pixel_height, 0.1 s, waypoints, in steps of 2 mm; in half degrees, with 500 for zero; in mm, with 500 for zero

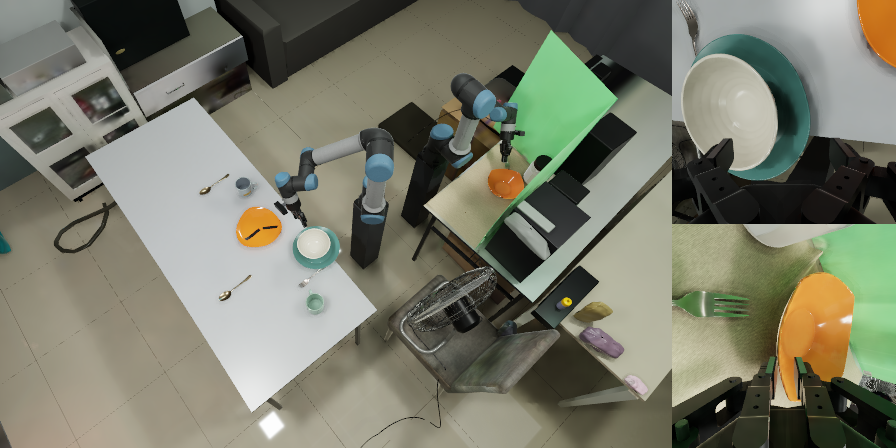R 933 1987 1429, 0 71 -71, 0 -71 -71, 17. L -190 1950 1017, 24 92 -31, -55 39 74, 85. Camera 2086, 0 89 46, 100 1 0

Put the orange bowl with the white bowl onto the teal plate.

R504159050500500500499 L302225065498493500500
